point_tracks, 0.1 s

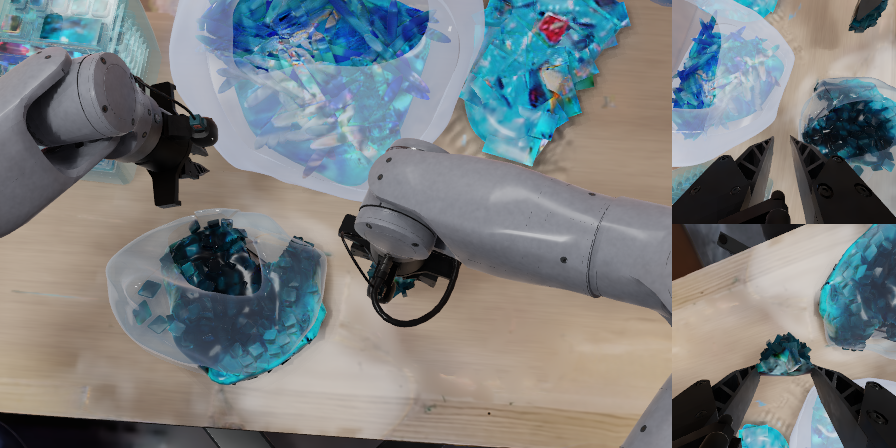R 73 52 999, 0 30 95, -92 -37 12, 51. L -169 -75 994, 31 14 94, 8 98 -18, 19. Camera 1098, 0 -30 -95
0: (402.6, 239.1, 0.884)
1: (422.0, 277.4, 0.994)
2: (368.8, 255.7, 1.003)
10: (146.3, 139.4, 0.881)
11: (199.4, 178.0, 0.990)
12: (197.7, 147.6, 0.997)

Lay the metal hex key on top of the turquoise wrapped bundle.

0: (433.2, 246.8, 0.879)
1: (447.7, 284.1, 0.990)
2: (396.5, 262.5, 0.998)
10: (180.0, 141.9, 0.889)
11: (215.2, 193.1, 0.996)
12: (223.1, 164.0, 1.005)
